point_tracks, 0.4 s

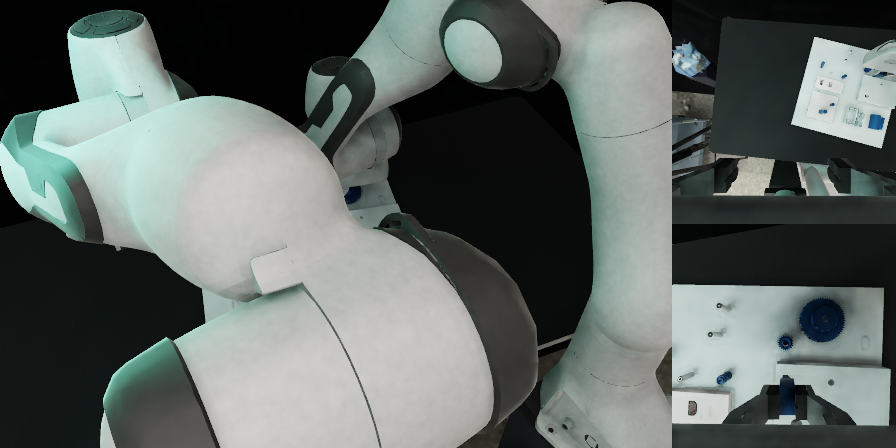R -10 -46 1275, -2 69 72, 97 -16 19, 12. L -221 5 869, -2 69 73, 89 -32 33, 78. Camera 961, 0 -69 -72
0: (331.8, 147.6, 1.188)
1: (321.9, 199.9, 1.272)
2: (339.0, 197.2, 1.278)
10: (138.8, 153.9, 0.781)
11: (194.7, 215.1, 0.885)
12: (117.4, 240.8, 0.853)

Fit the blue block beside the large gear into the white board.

0: (271.6, 174.5, 1.139)
1: (270.6, 226.6, 1.224)
2: (282.0, 224.7, 1.227)
